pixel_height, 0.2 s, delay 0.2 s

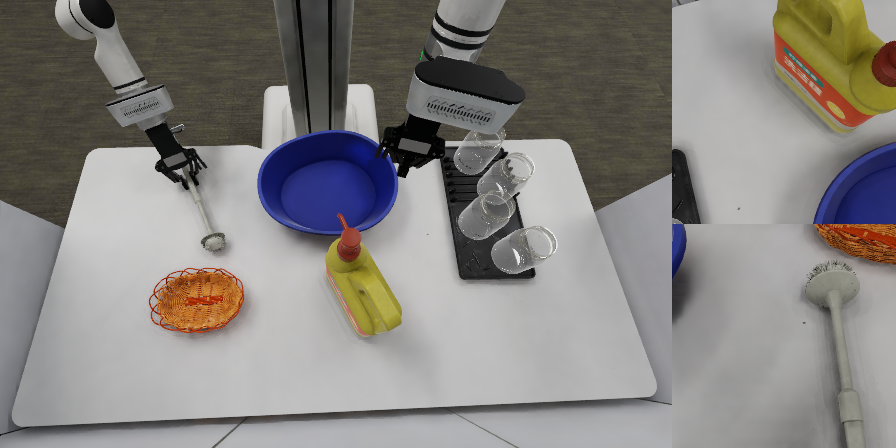R -320 633 345, 27 82 -51, -89 0 -46, 16. L 114 423 256, -8 97 -21, -97 -3 22, 0. Camera 650, 2 93 36, 100 -2 0

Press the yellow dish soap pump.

R187178032500500500484 L398162246499503499500
